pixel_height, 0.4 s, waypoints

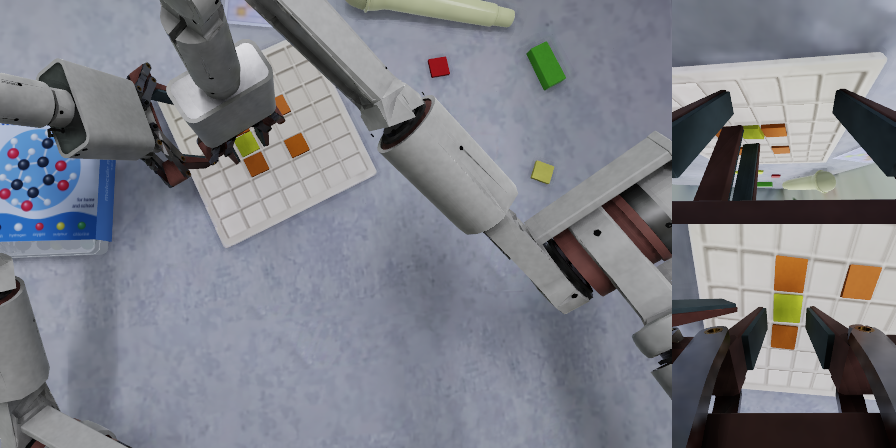R -77 561 161, -1 100 -1, 83 1 55, 35. L -142 580 183, 44 88 18, -37 0 93, 78. Camera 587, 6 99 11, 100 -6 0

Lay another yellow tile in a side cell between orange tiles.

R248142040500484500505 L199133004500500501500
